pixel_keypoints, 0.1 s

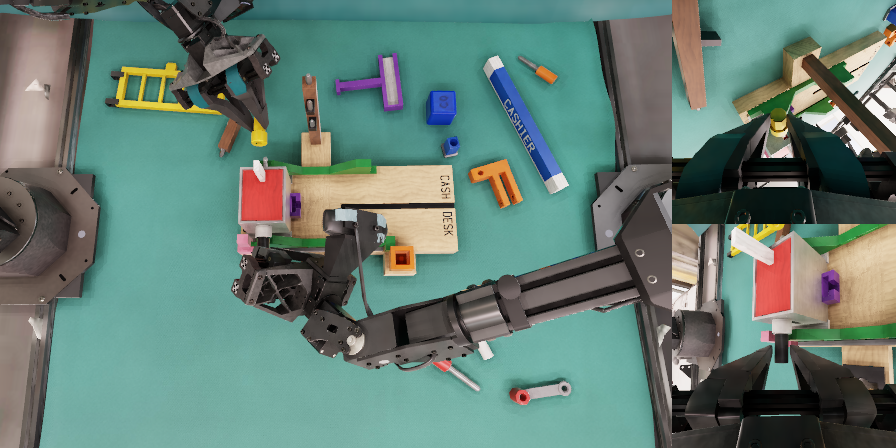R -91 40 597, -58 -40 71, 73 13 67, 14. L -111 -144 637, 48 63 61, 84 -14 -53, 15. Camera 673, 0 -22 -98

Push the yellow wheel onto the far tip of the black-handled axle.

R481616500425545508438546492 L367239508429345513419351500
